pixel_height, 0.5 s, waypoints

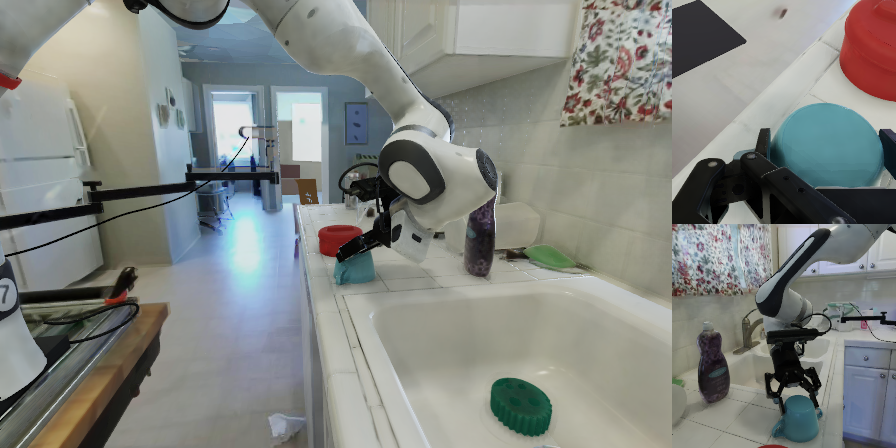R 34 245 689, -57 59 58, 71 -1 71, 78. Camera 498, 0 25 97, 100 1 0

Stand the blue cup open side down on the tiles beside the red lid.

R352251256500500500509
